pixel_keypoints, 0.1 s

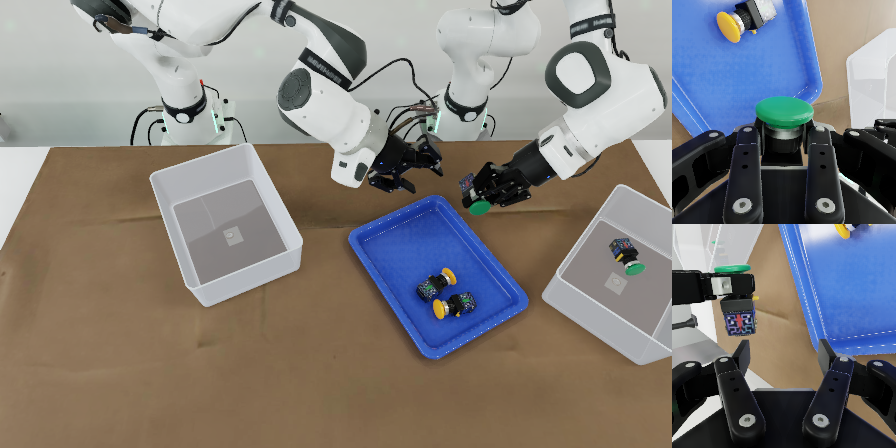R 177 -87 885, 71 33 63, -70 44 56, 64. L 269 -40 878, -64 49 59, -76 -30 -58, 31. Camera 874, 2 -57 -82

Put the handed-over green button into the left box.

R540383488595407492561441490 L711423475653473496660478475
